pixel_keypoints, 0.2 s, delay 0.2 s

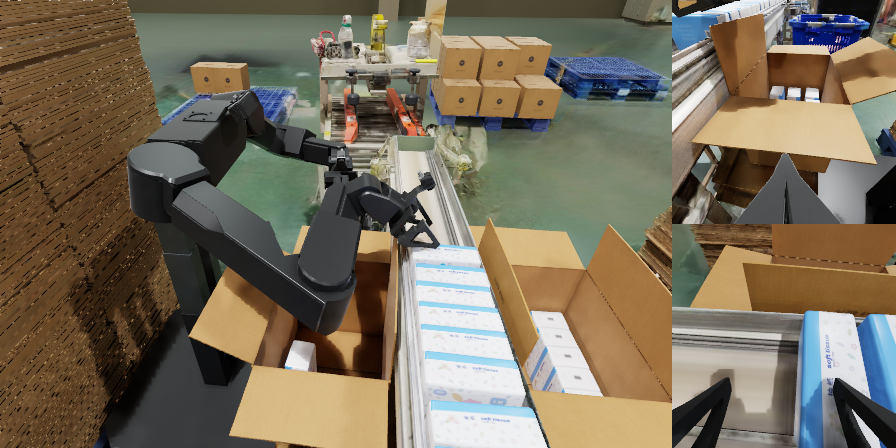R 206 19 830, 83 49 28, -3 53 -85, 82. L 16 -71 1118, 2 76 -65, -100 1 -2, 0. Camera 933, 0 -83 -56

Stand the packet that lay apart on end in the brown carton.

R523478459565497471575539460 L504423500
